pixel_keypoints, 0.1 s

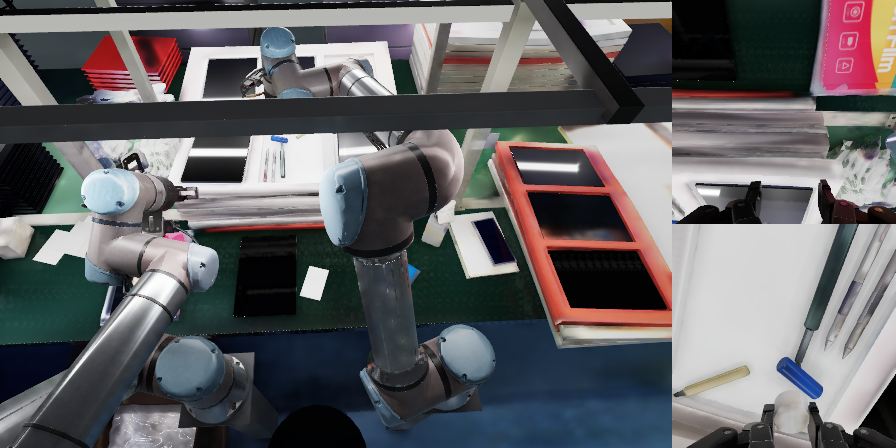R -166 -294 1102, -13 32 94, -92 30 -23, 29. L -377 -72 908, -4 -7 100, -100 4 -4, 50. Camera 972, 1 -56 -83

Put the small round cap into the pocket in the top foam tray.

R442309544447346537440348543 L324455500329457500361455500
